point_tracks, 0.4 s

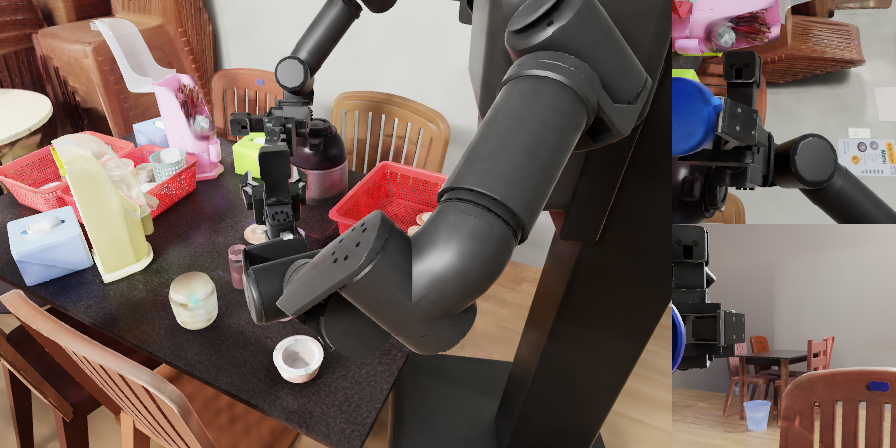R -126 -131 960, -9 60 -80, -1 80 60, 60. L -117 -90 892, -17 -56 81, 98 -10 14, 77. Camera 700, 0 -82 -57
0: (283.6, 131.9, 1.056)
1: (271.4, 140.5, 0.936)
2: (274.3, 175.7, 0.984)
10: (277.6, 210.4, 0.795)
11: (298.9, 173.3, 0.899)
12: (246.2, 177.5, 0.885)

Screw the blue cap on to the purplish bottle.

0: (281.4, 132.2, 1.053)
1: (269.0, 142.0, 0.936)
2: (271.8, 172.4, 0.975)
10: (277.6, 210.5, 0.795)
11: (299.2, 173.4, 0.899)
12: (246.0, 177.6, 0.885)
